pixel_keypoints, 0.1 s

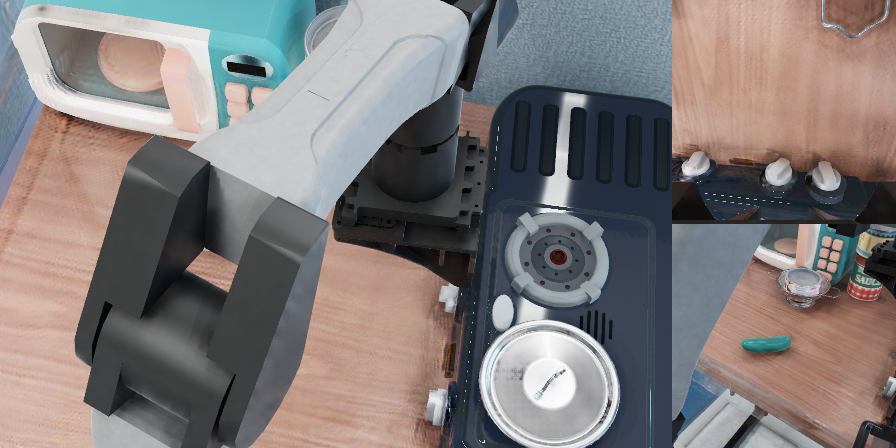R 98 23 817, 2 61 79, 17 -78 60, 39. Camera 793, 0 -48 -88

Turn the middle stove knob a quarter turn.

R631379488614595484623496489
